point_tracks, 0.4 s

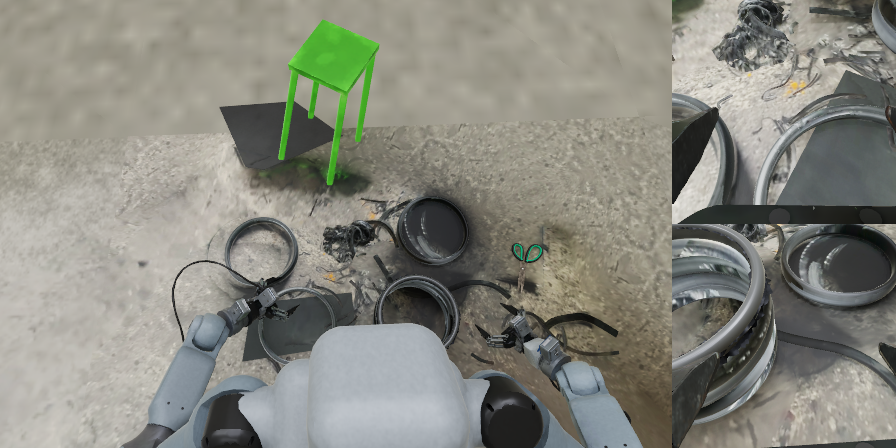R 450 267 1233, -46 -38 80, 80 -57 18, 101. L -141 208 1287, 64 -25 73, 58 78 -25, 101. Camera 1460, -2 -35 -94
0: (520.6, 338.5, 1.137)
1: (472.6, 326.7, 1.222)
2: (502.5, 301.6, 1.244)
10: (260.6, 306.1, 1.200)
11: (301.6, 307.2, 1.271)
12: (279.9, 275.3, 1.302)

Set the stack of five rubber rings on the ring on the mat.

0: (524.6, 343.2, 1.148)
1: (476.3, 334.9, 1.232)
2: (503.3, 307.1, 1.257)
10: (272.5, 299.8, 1.221)
11: (311.6, 308.1, 1.287)
12: (296.2, 273.0, 1.321)
